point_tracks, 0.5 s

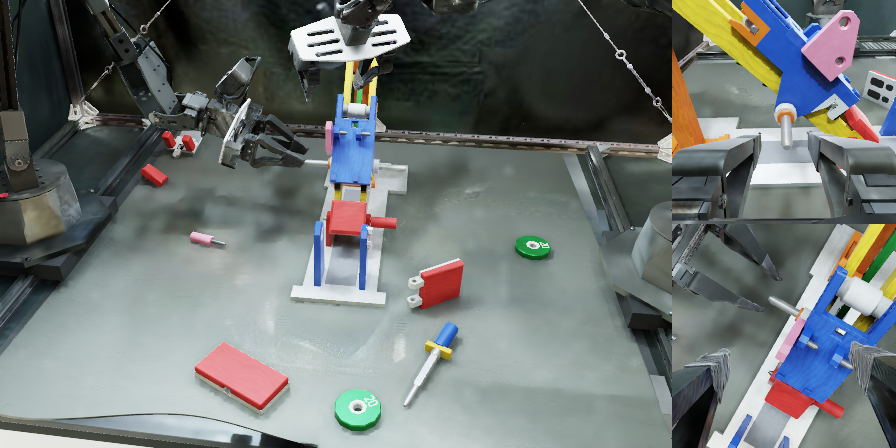R -3 -186 886, -25 36 90, 91 -23 34, 66. L -57 -110 1012, 95 30 4, -14 57 -81, 35. Camera 587, 0 -83 -56
0: (358.0, 34.2, 0.778)
1: (304.4, 93.6, 0.871)
2: (361.6, 83.6, 0.901)
10: (226.0, 130.9, 1.008)
11: (296.2, 162.7, 0.990)
12: (302.8, 146.0, 1.035)

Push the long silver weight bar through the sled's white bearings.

0: (358.2, 34.1, 0.778)
1: (304.2, 93.4, 0.871)
2: (361.8, 83.5, 0.901)
10: (218.3, 129.2, 1.006)
11: (288.4, 160.9, 0.988)
12: (295.4, 144.2, 1.034)
